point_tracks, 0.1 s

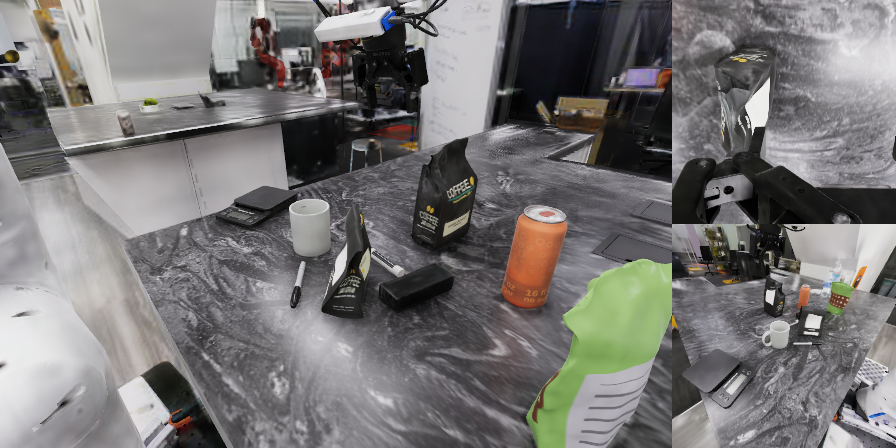R 107 -216 667, 20 81 55, -68 -29 67, 89. Camera 386, -3 -89 -46
0: (384.2, 42.1, 0.601)
1: (415.6, 113.2, 0.631)
2: (370.4, 109.0, 0.704)

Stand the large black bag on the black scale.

0: (408.0, 39.1, 0.594)
1: (435.7, 112.6, 0.625)
2: (387.6, 107.0, 0.696)
